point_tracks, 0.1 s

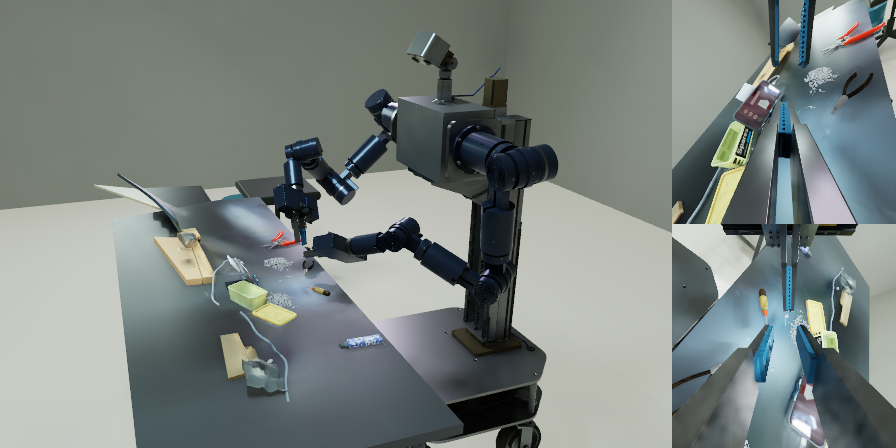R -107 48 1938, 13 90 -42, -61 -26 -75, 22. L -83 90 1896, -79 15 60, 61 26 74, 0. Camera 848, 0 -94 -34
0: (296.7, 204.6, 1.988)
1: (305.1, 241.3, 1.953)
2: (296.1, 238.0, 1.922)
10: (340.0, 249.0, 1.824)
11: (310.2, 254.9, 1.904)
12: (305.8, 253.4, 1.889)

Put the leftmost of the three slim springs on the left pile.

0: (296.5, 202.0, 1.992)
1: (304.8, 238.6, 1.958)
2: (295.7, 235.3, 1.927)
